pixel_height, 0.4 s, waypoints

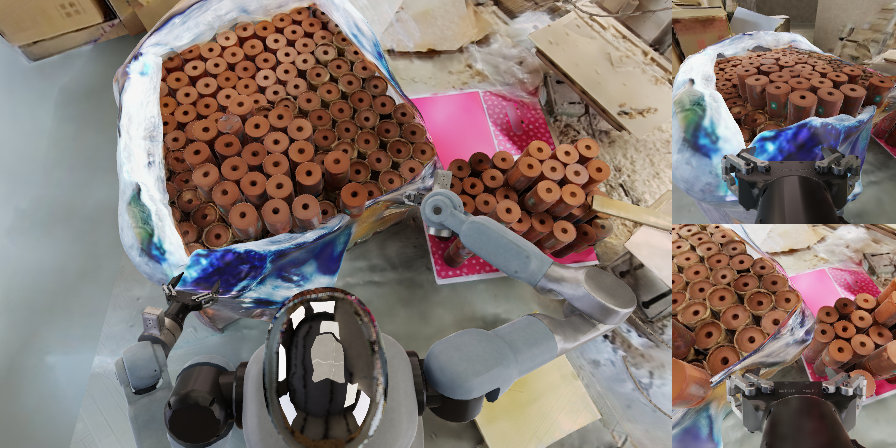R 271 1117 512, 8 87 49, 99 0 -16, 101. L -363 1083 265, 17 58 80, 98 -2 -19, 104. Camera 1653, 0 93 36, 100 0 0

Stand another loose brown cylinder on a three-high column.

R371196561500481500501
